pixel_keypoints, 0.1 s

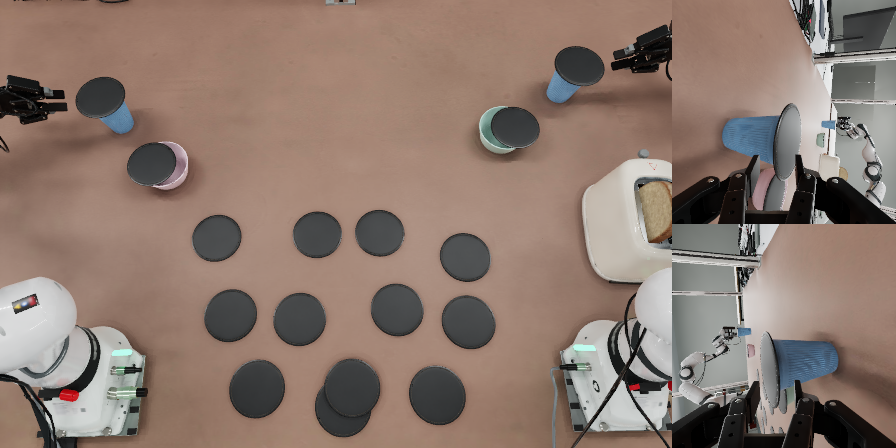R 657 -381 1107, -93 17 34, 38 33 87, 39. L -629 -281 1085, 90 -11 41, 33 -43 -84, 40. Camera 1032, -2 -36 -93

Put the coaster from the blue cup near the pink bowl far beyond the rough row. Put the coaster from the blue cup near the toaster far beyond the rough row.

R828238502771247500767273506 L177317506238306511240328505
